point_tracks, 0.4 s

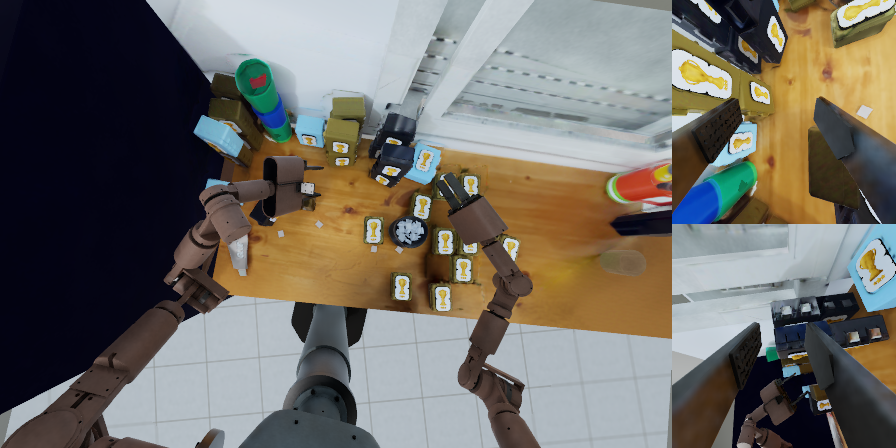R 306 -118 726, -50 -85 19, -3 24 97, 42. L -58 -128 778, 57 -22 79, -12 93 35, 73. Camera 946, -1 -7 -100
0: (471.4, 218.0, 0.703)
1: (450.9, 177.2, 0.696)
2: (441.0, 186.0, 0.756)
10: (288.0, 185.6, 0.683)
11: (315.4, 196.4, 0.794)
12: (318.2, 165.7, 0.762)

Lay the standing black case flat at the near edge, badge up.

0: (471.4, 218.1, 0.703)
1: (450.9, 177.3, 0.696)
2: (441.0, 186.1, 0.756)
10: (272.3, 189.1, 0.669)
11: (299.1, 204.5, 0.782)
12: (293.3, 173.8, 0.776)
